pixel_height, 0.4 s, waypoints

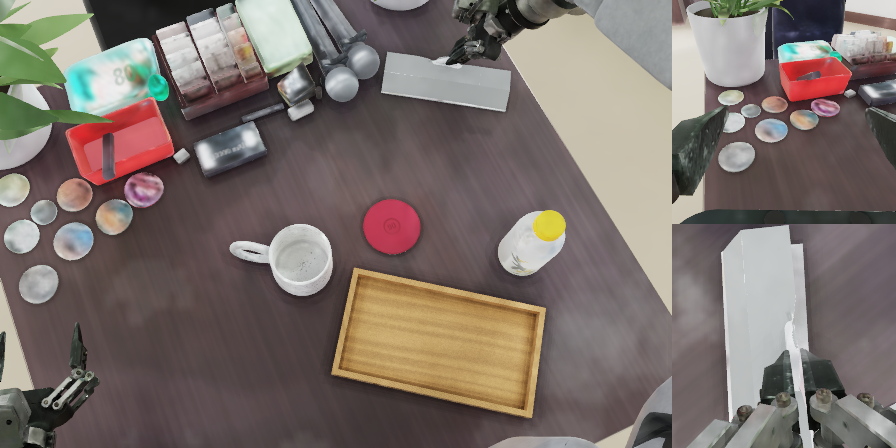R 186 988 585, -44 89 6, 14 0 99, 9. L -359 834 122, -12 28 95, 99 -2 13, 88. Camera 1024, 0 96 29, 100 0 0

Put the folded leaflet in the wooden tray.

R451060031500500499519
